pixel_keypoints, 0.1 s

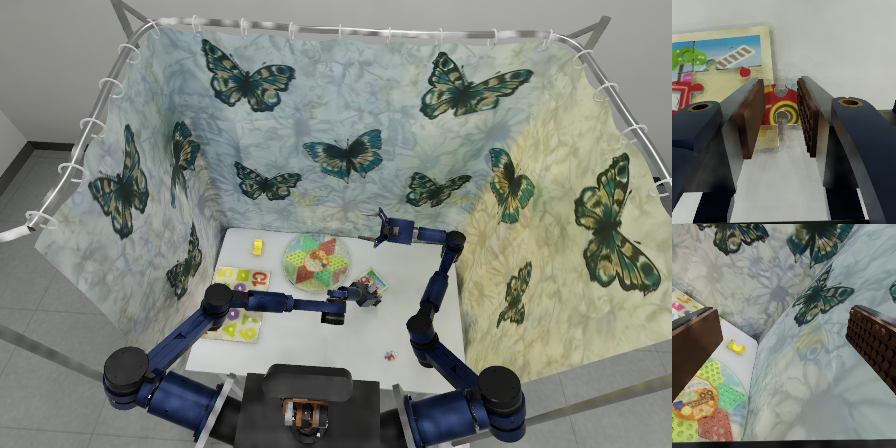R 83 4 1291, -99 -14 9, 13 -98 -12, 75. L 157 277 1456, 47 18 86, 57 69 -45, 22. Camera 1390, 2 -57 -82

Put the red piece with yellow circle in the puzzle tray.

R557510500521525500525481500 L528602504542607506538599502
